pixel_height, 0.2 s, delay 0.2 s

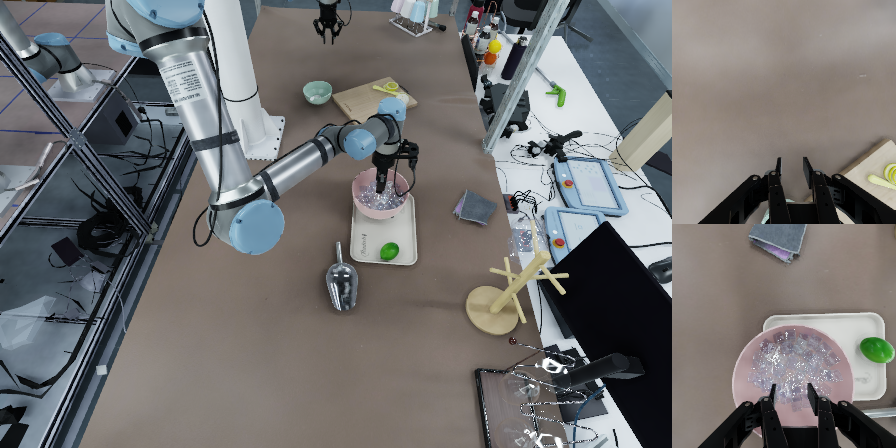R 151 887 782, 0 100 0, -11 0 -99, 51. L -32 841 1643, 1 100 0, 99 -1 -17, 36. Camera 1004, 0 82 57, 100 0 0

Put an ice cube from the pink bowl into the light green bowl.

R379186113500547500490 L329041163500500500501
